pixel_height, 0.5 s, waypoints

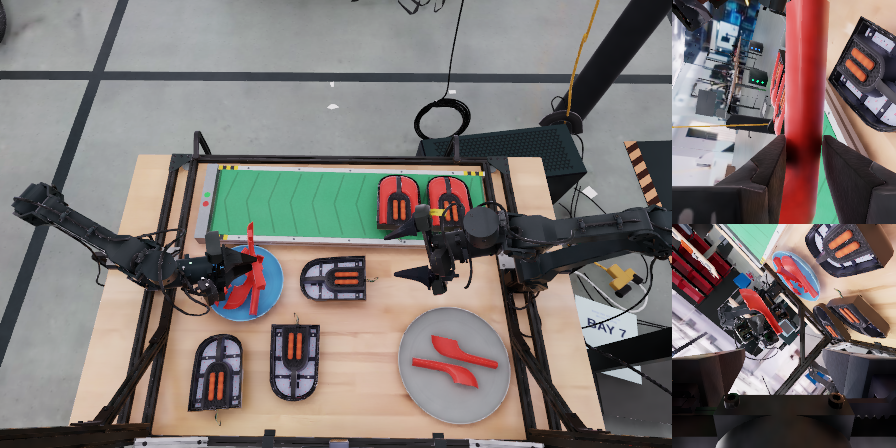R 119 786 284, -93 36 -4, 28 66 -70, 79. L -187 845 289, 95 23 22, -15 94 -31, 19. Camera 1034, 0 91 41, 100 0 0

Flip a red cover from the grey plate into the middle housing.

R426258212567475487501 L251262190500500500495
